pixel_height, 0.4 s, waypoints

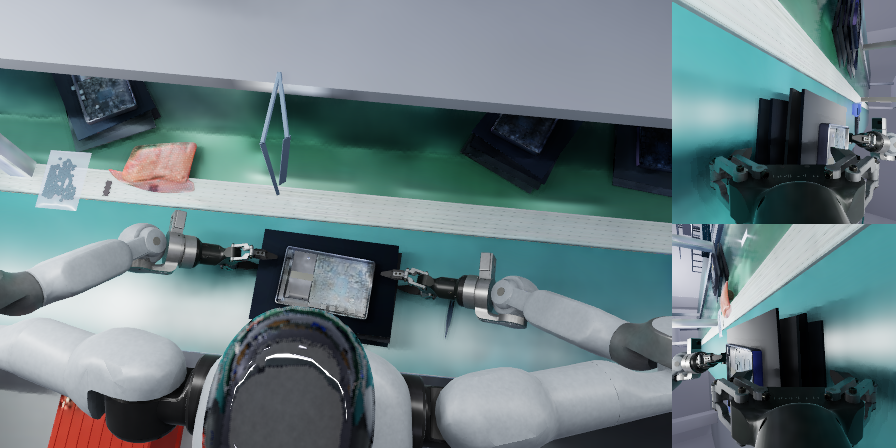R 143 1183 263, -84 48 24, 47 88 -13, 101. L -145 1183 307, 88 47 1, 47 -88 0, 102. Camera 1228, 1 95 32, 100 -1 0

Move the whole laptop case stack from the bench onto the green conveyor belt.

R386280047500500500501 L274263045500500500500
